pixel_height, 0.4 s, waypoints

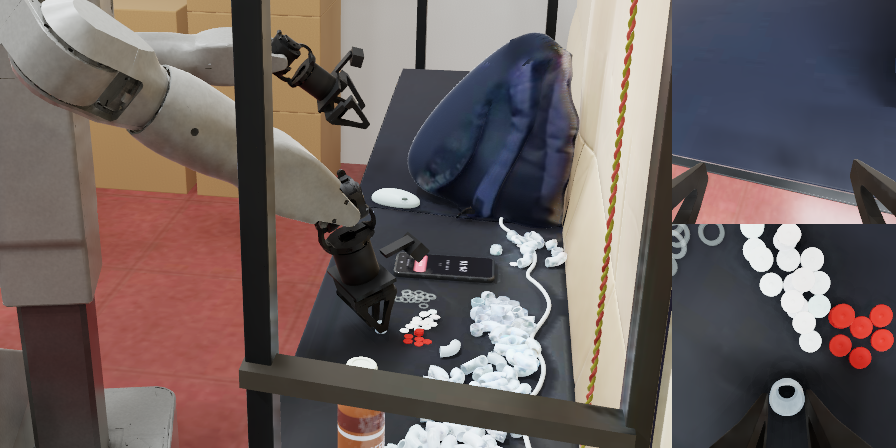R 60 763 1387, 28 95 13, 41 0 -91, 23. L 52 663 2076, 77 62 13, 5 14 -99, 89. Base. Camera 781, 0 40 92, 100 0 0

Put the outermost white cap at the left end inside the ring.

R375321018501500500511 L361114118500500500500 B500500501
